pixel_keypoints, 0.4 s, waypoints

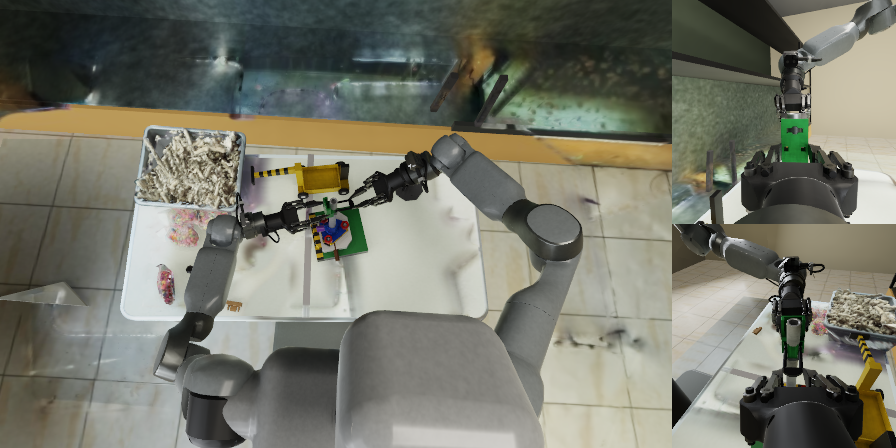R 51 -62 1197, -79 40 47, -29 -91 29, 31. L -33 -42 1191, 96 -25 11, 27 92 -28, 40. Camera 1388, 1 -31 -95

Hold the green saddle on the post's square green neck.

R551440499517472503516463495 L448494500489482505488473495
